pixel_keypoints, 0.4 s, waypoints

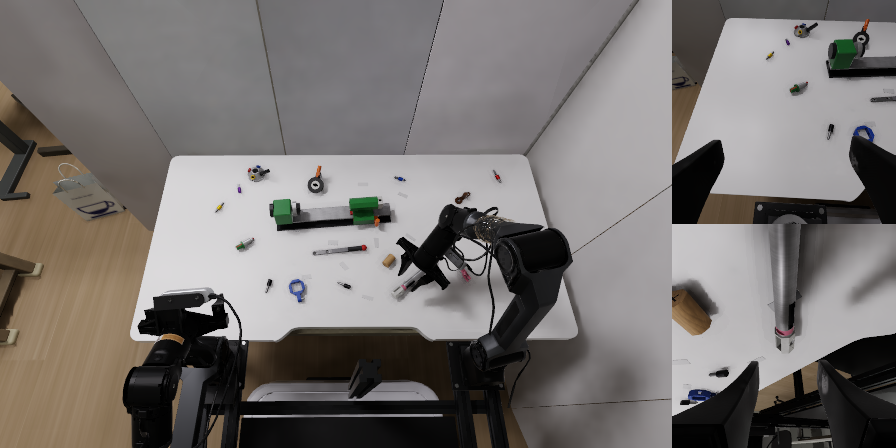R 190 146 989, -38 70 61, 63 67 -39, 46. L -290 160 780, -4 -39 92, 100 -7 2, 100. Camera 1012, 0 -46 -89

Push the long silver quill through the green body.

R586556537557586532571610537 L340674500
